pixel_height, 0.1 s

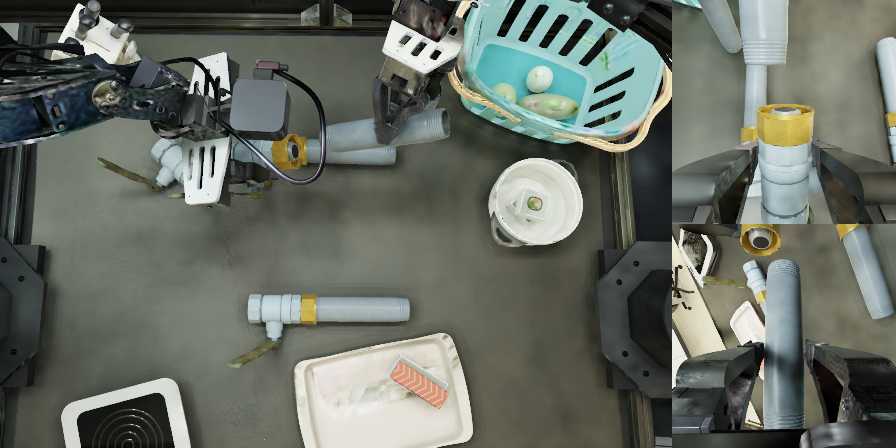R 66 528 183, -31 78 -55, 40 63 67, 33. L -65 589 171, 58 82 -2, -4 -1 -100, 37. Camera 734, 2 99 15, 100 -2 0

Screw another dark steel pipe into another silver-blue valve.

R376129213499498506467 L273148150500497497463
